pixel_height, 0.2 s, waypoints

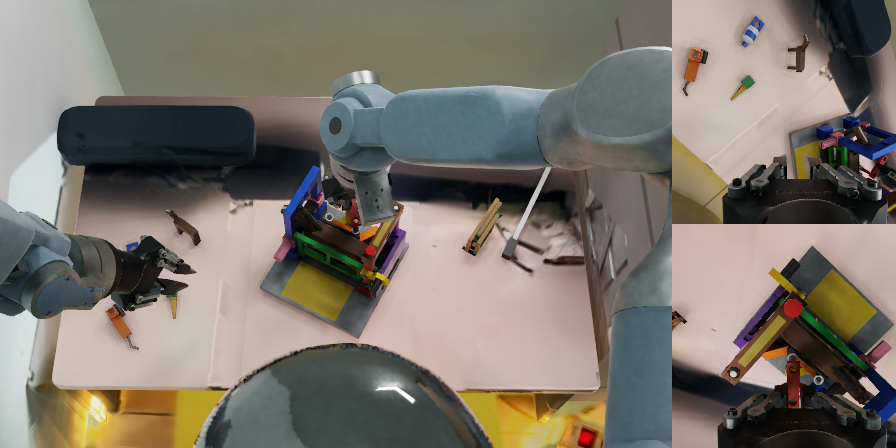R 25 1096 555, -3 98 17, -98 0 -21, 13. L -196 1041 423, 41 86 30, 52 -48 71, 21. Camera 1215, 0 90 43, 100 0 0

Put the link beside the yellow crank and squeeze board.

R353209113500499500487 L186278174500500500501
